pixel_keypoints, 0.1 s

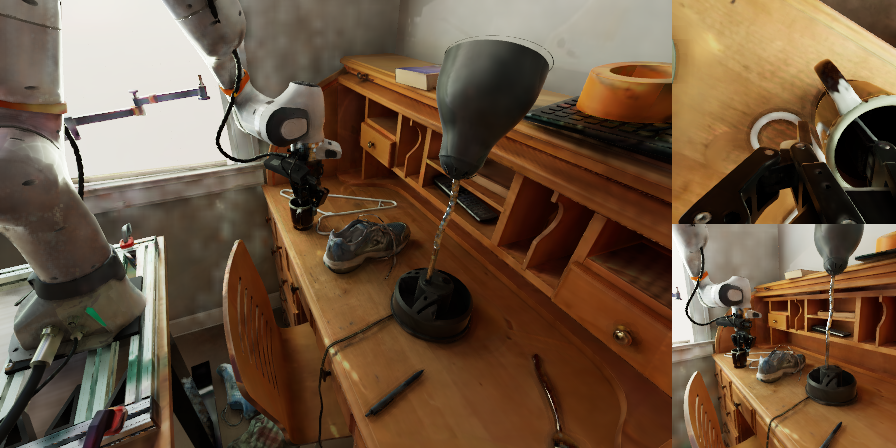R -78 -41 923, -1 83 56, -76 -37 54, 28. Camera 563, 0 -82 -57

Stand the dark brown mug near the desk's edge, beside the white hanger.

R472423501480485499467474504
